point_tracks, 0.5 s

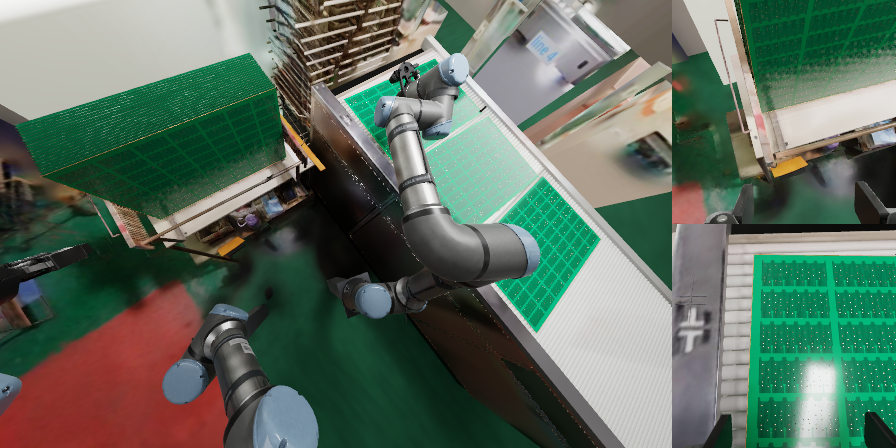R 194 -448 770, -38 -16 91, 81 -54 24, 88. L -563 62 393, -27 -24 93, 93 -31 19, 71. Camera 674, 16 -24 -96
0: (404.0, 101.9, 0.660)
1: (373.3, 120.0, 0.757)
2: (393.0, 109.4, 0.783)
10: (-19.6, 285.4, 0.281)
11: (91.8, 246.8, 0.401)
12: (39.7, 261.4, 0.384)

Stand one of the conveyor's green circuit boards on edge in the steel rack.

0: (399.2, 100.7, 0.668)
1: (371.5, 123.2, 0.770)
2: (390.9, 112.8, 0.795)
10: (-43.2, 269.6, 0.260)
11: (82.9, 230.3, 0.377)
12: (33.8, 246.5, 0.368)
